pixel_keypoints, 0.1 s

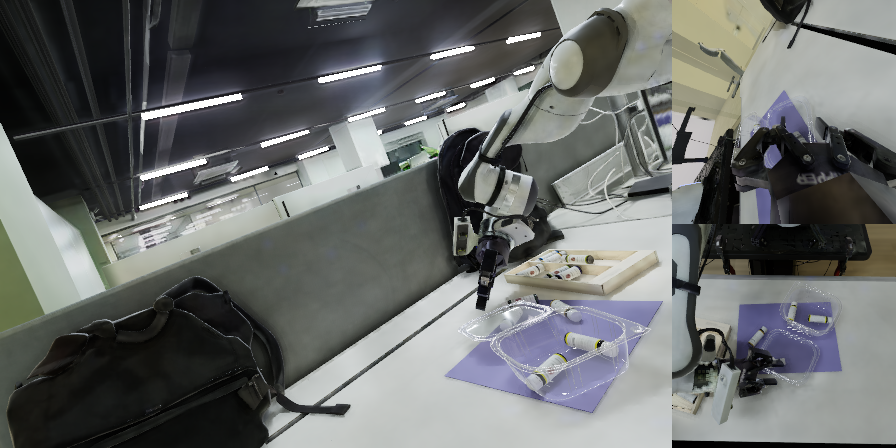R 328 171 828, -42 72 -55, 21 66 72, 57. Camera 393, -37 -93 -6

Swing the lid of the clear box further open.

R654552499645599496643627502
